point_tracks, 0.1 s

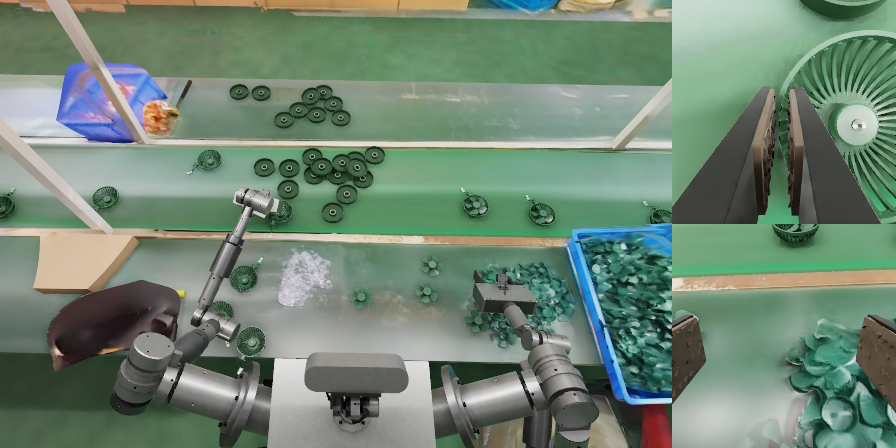R 476 161 1266, 2 -41 91, 100 5 1, 78. L -243 -61 1481, 9 8 99, 97 21 -11, 5. Camera 1315, 1 -47 -88
0: (504.0, 298.6, 1.156)
1: (474.3, 275.4, 1.265)
2: (505.8, 277.0, 1.266)
10: (259.5, 203.1, 1.361)
11: (272.0, 208.0, 1.479)
12: (265.3, 206.6, 1.482)

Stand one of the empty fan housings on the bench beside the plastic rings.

10: (259.2, 202.5, 1.358)
11: (271.4, 207.4, 1.476)
12: (265.6, 206.2, 1.479)
